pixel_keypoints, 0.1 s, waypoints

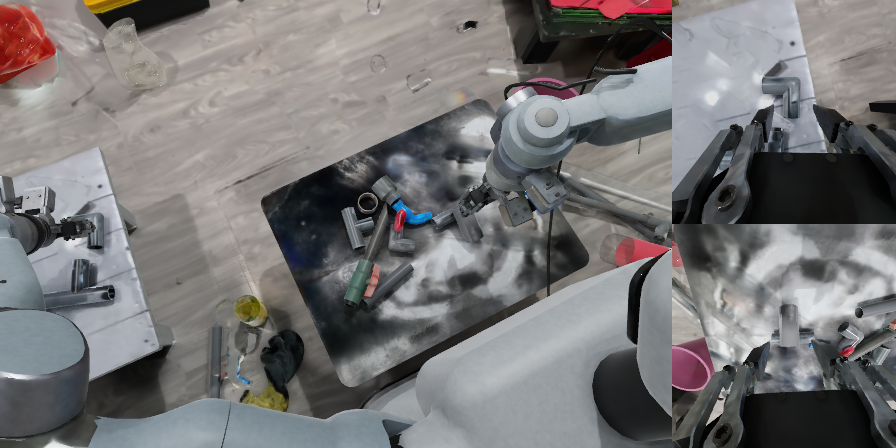R 278 -33 887, 0 31 95, -87 46 -15, 60. L -512 11 891, -7 -3 100, 98 -16 6, 54. Camera 1215, 0 -31 -95

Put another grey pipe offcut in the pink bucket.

R660441499657463500622492499 L206515483263505485221515485
